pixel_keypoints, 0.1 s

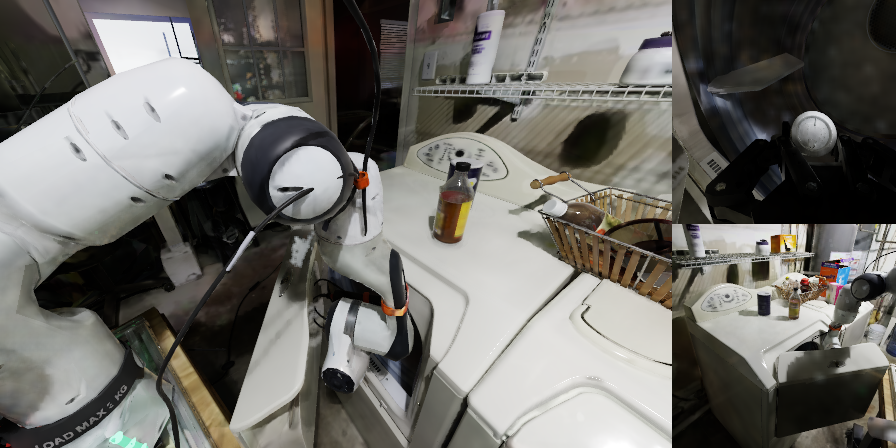R 117 255 796, 33 -17 93, 95 6 -32, 42. Camera 356, -4 -85 -52

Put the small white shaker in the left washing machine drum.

R528645569534613548540615563
